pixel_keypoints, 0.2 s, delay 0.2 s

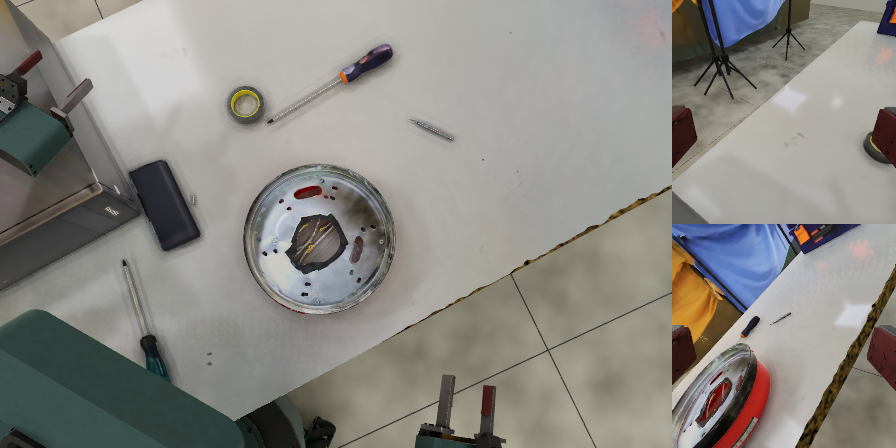R 184 230 798, 17 -94 30, 76 32 56, 80. L -396 -215 822, 49 -76 43, 86 50 -9, 80. Camera 986, 0 -15 -99

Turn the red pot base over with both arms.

R611861528575733537616732538 L135400497224354473183288477
